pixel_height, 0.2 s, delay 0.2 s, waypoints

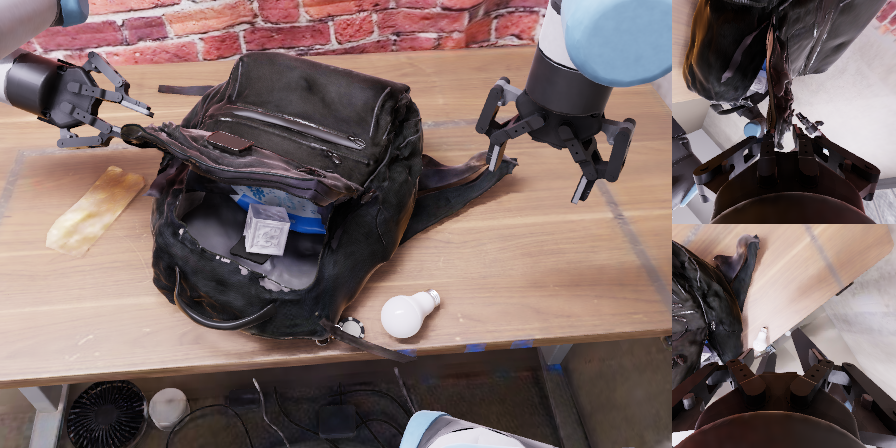R 221 439 456, 0 100 -3, 84 -2 -54, 85. L -256 483 601, 94 19 -30, 34 -65 67, 25. Camera 727, 1 75 66, 100 -1 0

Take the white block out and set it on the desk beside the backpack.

R481187272516467497500 L158067282445500521499
